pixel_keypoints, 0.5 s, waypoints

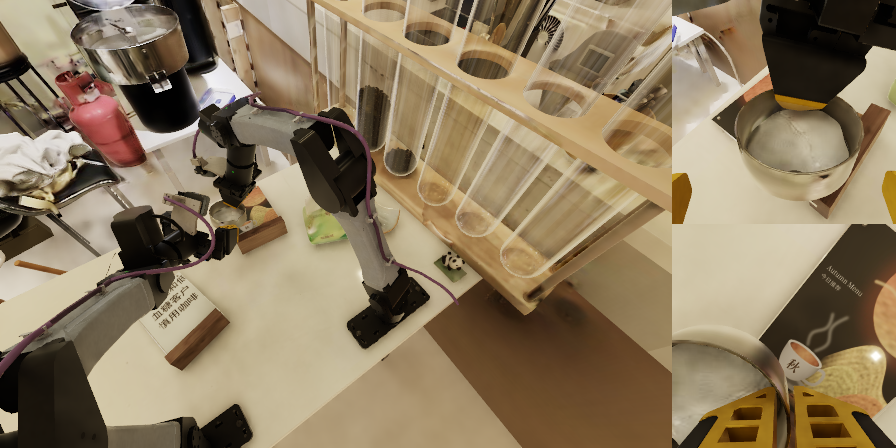R -245 -53 760, -31 63 71, 32 -63 71, 5. L -277 -2 692, 26 -43 86, 95 27 -15, 93. Camera 705, 0 -56 -83

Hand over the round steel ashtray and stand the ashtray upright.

R405410493398469498402463492 L345531514405503513360481511
